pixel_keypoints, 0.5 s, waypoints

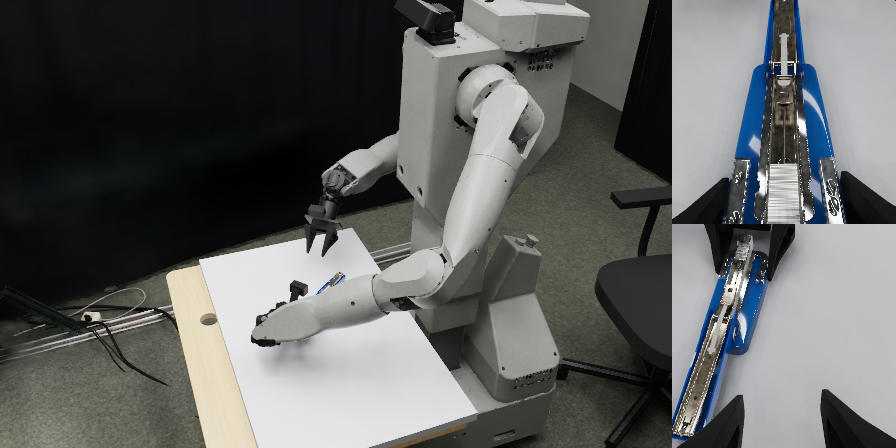R -57 76 2050, -27 92 -28, -94 -18 28, 41. L -77 243 1944, 43 -6 90, 87 28 -40, 58. Camera 1311, 0 -83 -56

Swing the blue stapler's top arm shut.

R490481501491543500468536502 L453652496474639506460634495
